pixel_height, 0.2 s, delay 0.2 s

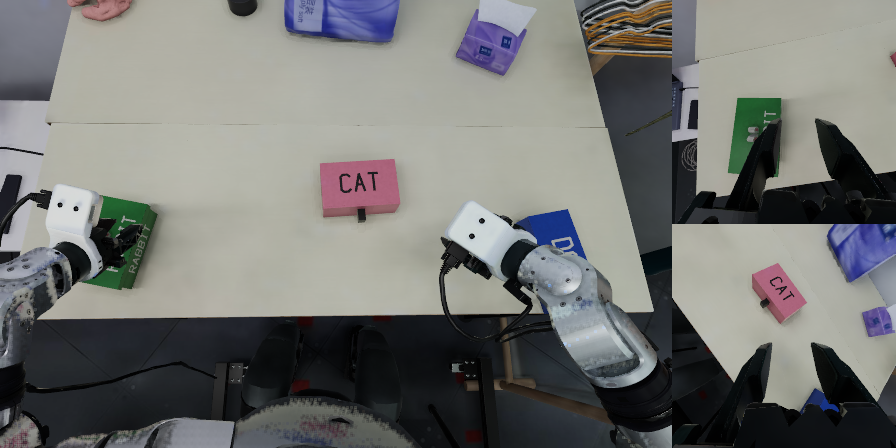R 188 493 135, -32 77 54, 55 -31 77, 43. L -302 540 146, 11 77 63, 98 1 -19, 37. Camera 691, 3 96 27, 100 -3 0

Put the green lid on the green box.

done
